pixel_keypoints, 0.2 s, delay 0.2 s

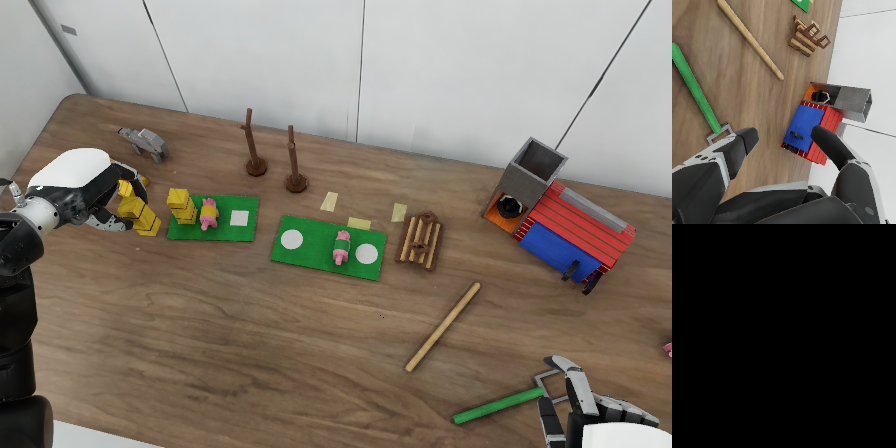R 248 187 572, -3 -36 93, 0 -93 -36, 45, tips -10 122 180, -8 188 174, -12 129 110, -34 125 105, -51 127 109. L -312 -19 760, 42 51 75, 34 -86 39, 28, tips 53 131 170, 49 181 163, 41 132 105, 62 129 97, 78 128 96. Camera 764, 0 -48 -88

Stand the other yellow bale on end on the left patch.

R765860500706775502715702498t500500500i500500500 L263414500338471476327498486t500500500m500500500r500500500l500500500
